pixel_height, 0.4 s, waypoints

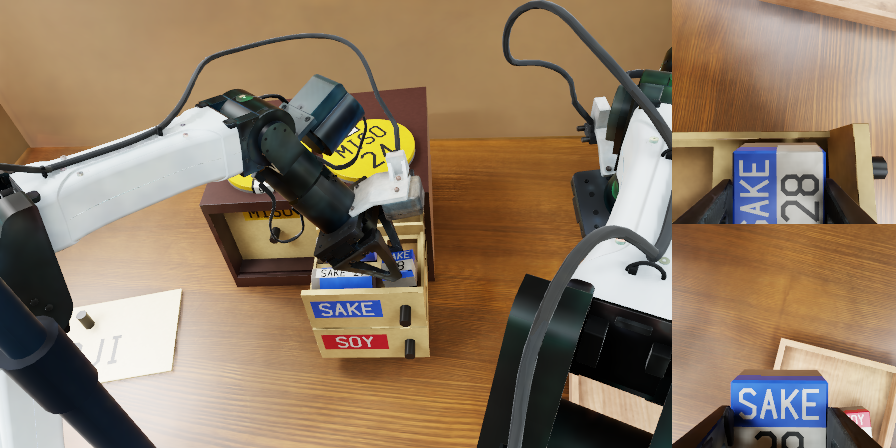R 213 485 431, 1 89 47, 100 0 -2, 37. L -21 528 449, 57 80 -18, -11 -14 -98, 37. Camera 700, -12 71 70, 99 16 0

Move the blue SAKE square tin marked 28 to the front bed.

R607225215500500500463 L393265163499500502463
